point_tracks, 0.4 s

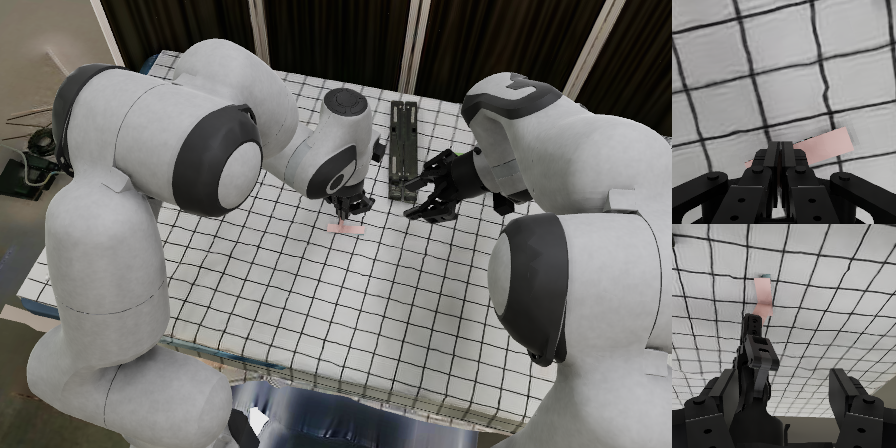R 140 -45 1080, -70 30 65, -11 85 -51, 52. L 15 -26 1214, 0 50 86, 88 41 -24, 3. Camera 1087, 0 -50 -86
0: (469.6, 175.6, 1.002)
1: (414.4, 182.9, 1.099)
2: (412.8, 216.0, 1.062)
10: (344.3, 177.6, 1.111)
11: (348.5, 213.6, 1.212)
12: (338.6, 209.1, 1.217)

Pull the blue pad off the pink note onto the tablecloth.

0: (440.8, 175.9, 1.046)
1: (389.6, 182.0, 1.142)
2: (387.3, 214.1, 1.106)
10: (344.2, 169.5, 1.087)
11: (347.8, 206.7, 1.188)
12: (338.9, 202.6, 1.193)
